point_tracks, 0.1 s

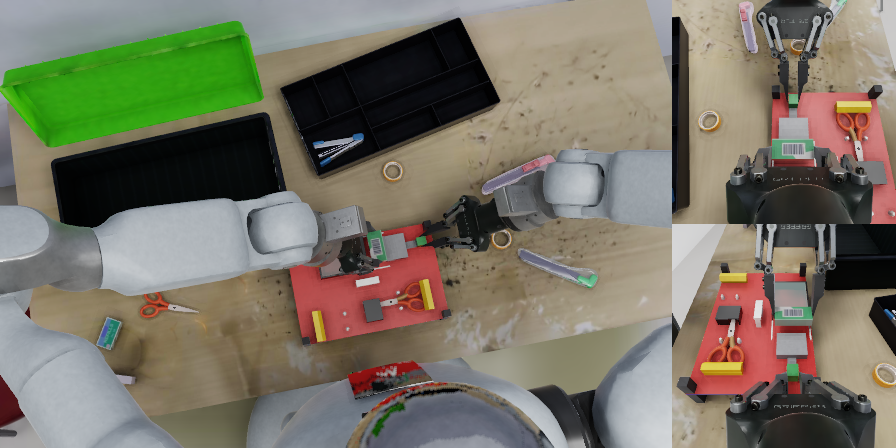R 150 27 1309, -66 27 70, -19 -96 20, 14. L 65 37 1284, 48 9 87, 19 96 -20, 51. Camera 1343, 0 -20 -98
0: (482.3, 220.6, 1.225)
1: (427.6, 250.2, 1.305)
2: (423.2, 230.6, 1.312)
10: (341.4, 241.5, 1.179)
11: (380.2, 267.2, 1.277)
12: (371.4, 225.7, 1.291)

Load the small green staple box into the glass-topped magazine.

0: (484.1, 221.0, 1.226)
1: (428.8, 246.6, 1.308)
2: (426.3, 235.0, 1.312)
10: (340.2, 241.7, 1.182)
11: (376.3, 255.2, 1.284)
12: (372.5, 237.5, 1.290)
